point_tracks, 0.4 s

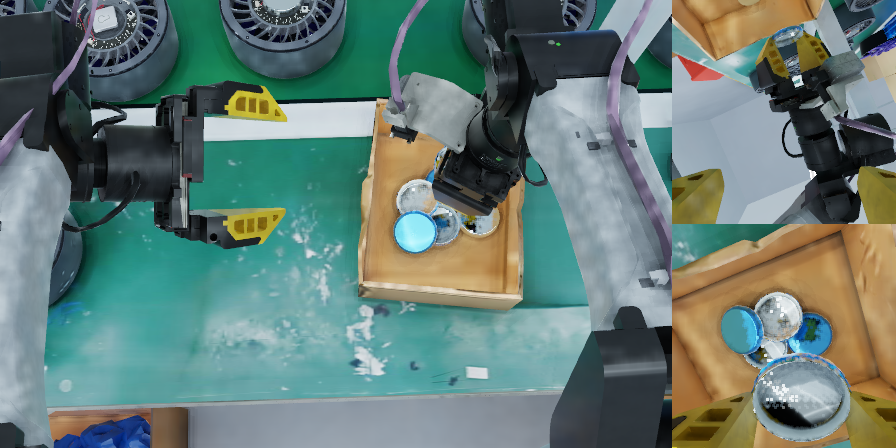R 127 -56 750, -15 19 97, 42 -88 24, 45. L -53 -47 615, 90 -2 43, 2 -99 -10, 70. Camera 816, 0 -30 -96
0: (510.9, 129.5, 0.633)
1: (452.7, 196.0, 0.742)
2: (477.4, 139.2, 0.757)
10: (118.5, 163.4, 0.563)
11: (271.6, 109.0, 0.610)
12: (269.8, 220.8, 0.619)

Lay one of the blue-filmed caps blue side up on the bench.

0: (498.3, 120.7, 0.642)
1: (407.1, 147.2, 0.744)
2: (443.1, 116.4, 0.759)
10: (121.5, 158.4, 0.566)
11: (273.9, 105.1, 0.613)
12: (272.1, 215.8, 0.622)
